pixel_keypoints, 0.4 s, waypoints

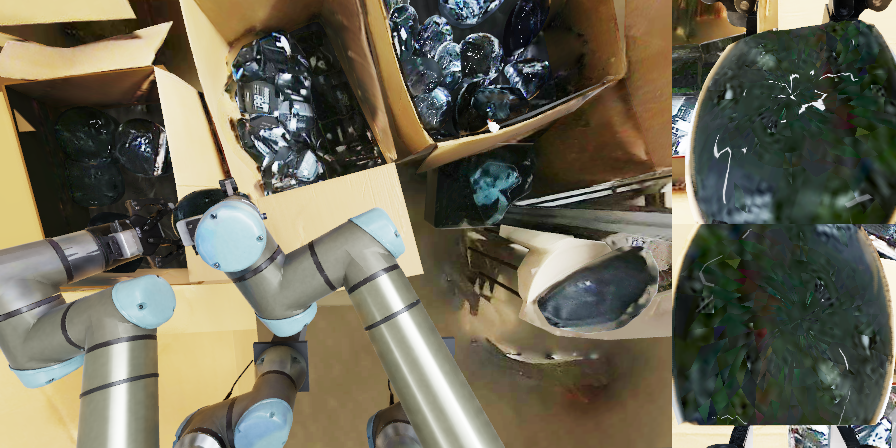R -214 -33 591, -32 -17 93, -23 -94 -25, 45. L -329 -5 594, 47 -29 84, 23 95 20, 61. Camera 1089, 1 13 -99

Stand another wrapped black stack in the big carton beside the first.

R388487497396496496387457499 L282522500350518499337471501
